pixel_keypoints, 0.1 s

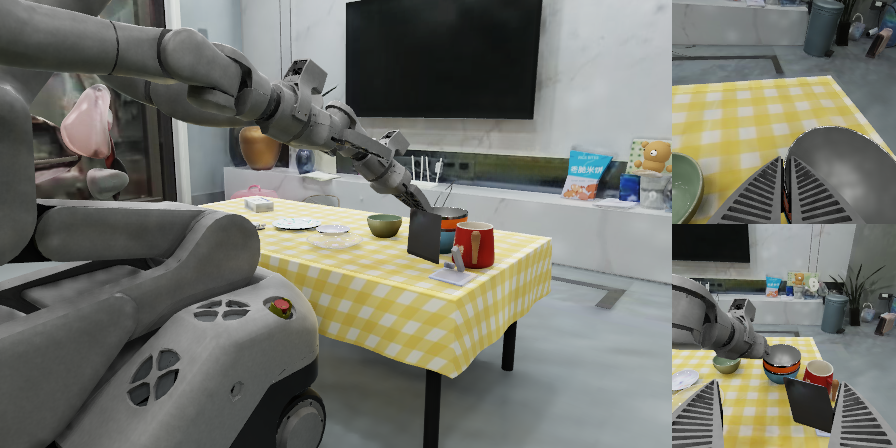R 42 -133 984, 61 21 76, 76 13 -64, 118. L 219 -34 1297, 66 54 52, 59 6 -81, 6. Camera 338, 0 -98 -22

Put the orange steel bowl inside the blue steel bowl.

R482361500495391500552396500 L559438500594481495583479505
